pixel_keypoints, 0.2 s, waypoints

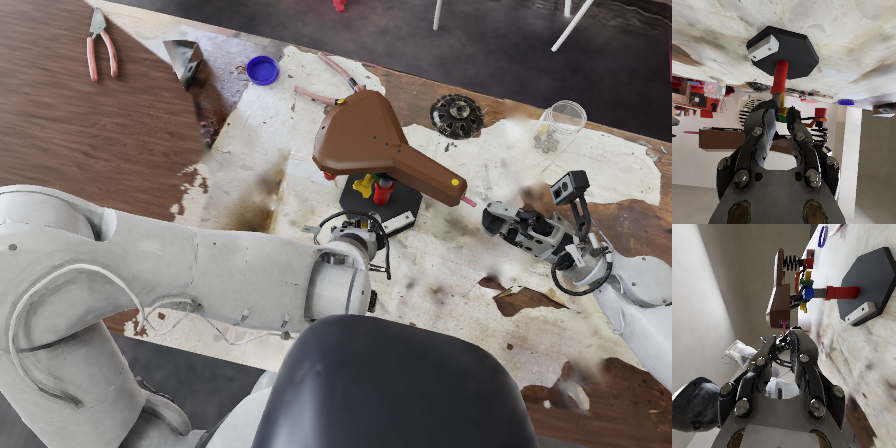R 264 -24 697, -83 -52 20, 2 33 94, 18. L 51 2 746, 26 -34 91, -97 -14 22, 12. Camera 868, 0 -32 -95

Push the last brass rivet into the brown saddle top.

R719534500658472496650486503 L485517444499481451510481453
